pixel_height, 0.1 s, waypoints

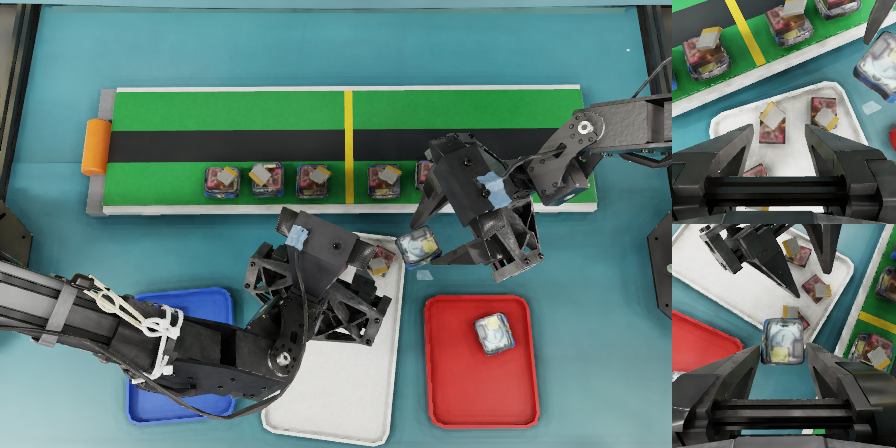R 101 599 157, -58 76 -27, -42 0 91, 37. L 0 649 147, 32 71 63, 91 -4 -42, 46. Camera 685, 0 96 28, 100 0 0

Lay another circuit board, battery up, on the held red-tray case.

R420230092499496501463 L333261023501501503501
